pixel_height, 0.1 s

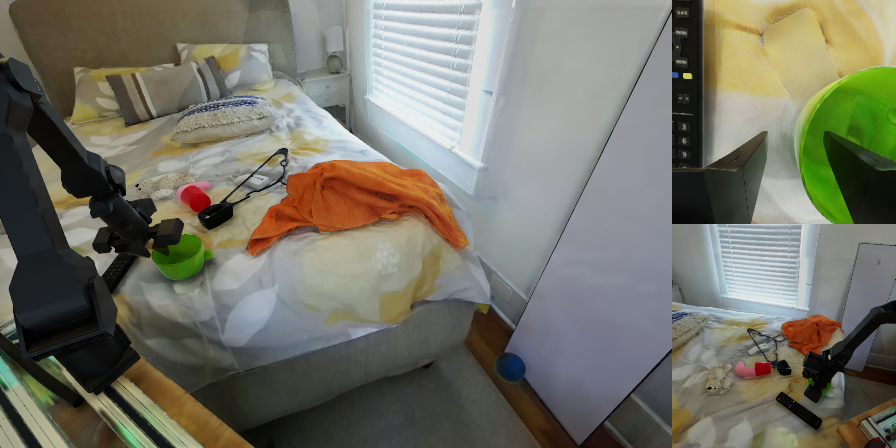R -470 478 596, 3 96 28, 100 -4 4, 43. Camera 535, -5 58 81, 100 8 0

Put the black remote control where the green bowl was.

R155251064500500500534
